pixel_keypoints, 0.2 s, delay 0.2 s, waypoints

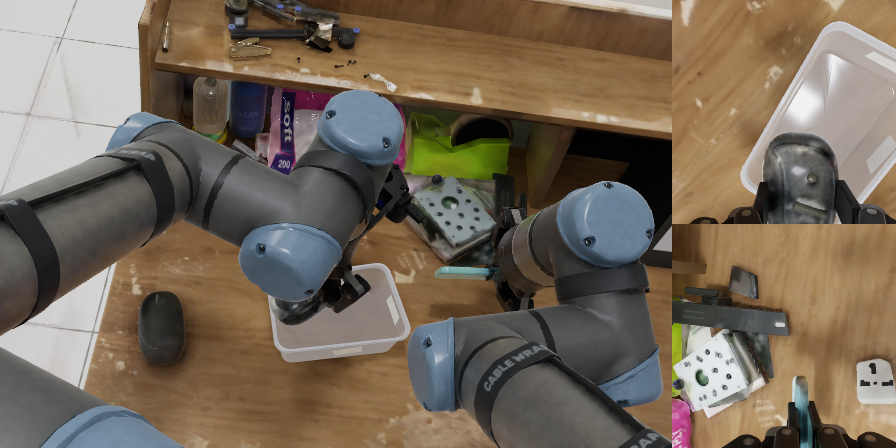R 197 60 1008, -13 20 97, 3 98 -20, 9. L -35 77 983, -19 53 83, 68 68 -28, 49. Camera 952, 13 -56 -82

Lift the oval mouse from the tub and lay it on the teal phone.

R580556485557568486558592487 L404509479396596489372593461
